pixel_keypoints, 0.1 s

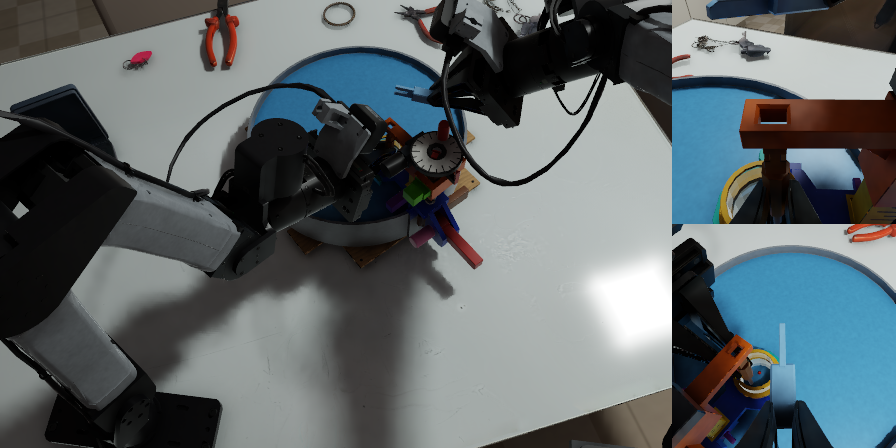R 119 -149 691, -71 12 69, 24 -88 40, 11. L 58 -89 750, 75 -41 52, 63 67 -39, 11. Camera 737, -7 -47 -88

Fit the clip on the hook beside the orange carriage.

R702258500602317503605296497 L474444489553396493542381488
